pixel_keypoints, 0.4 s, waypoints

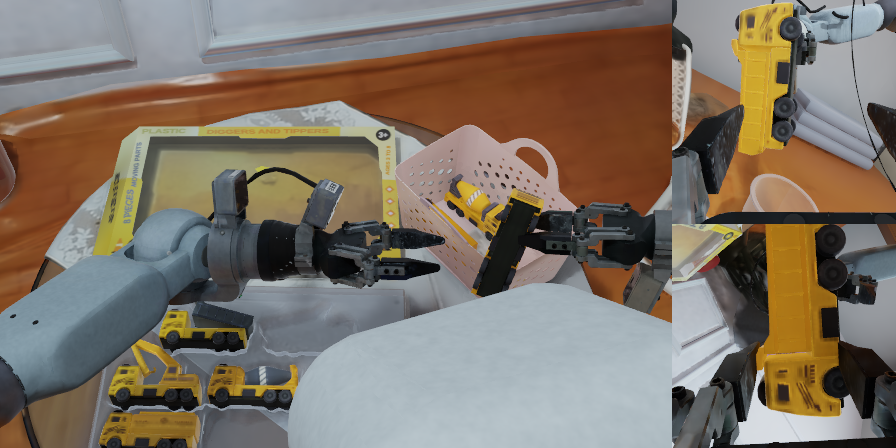R 202 7 858, -96 -5 29, -28 37 -88, 50. L 106 31 854, 98 1 -20, -19 33 -93, 78. Camera 1043, 0 -62 -79

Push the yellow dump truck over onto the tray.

R808533488688511461687527503 L497535511599563505608509507
